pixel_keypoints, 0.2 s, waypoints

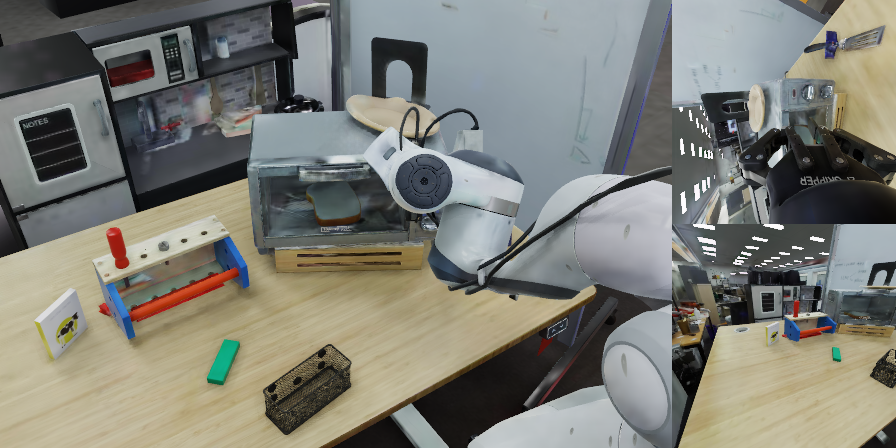R 135 -78 1147, 7 -7 99, 0 100 7, 32. Camera 915, 0 -78 -63

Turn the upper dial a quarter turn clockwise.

R591486515586443508584489515
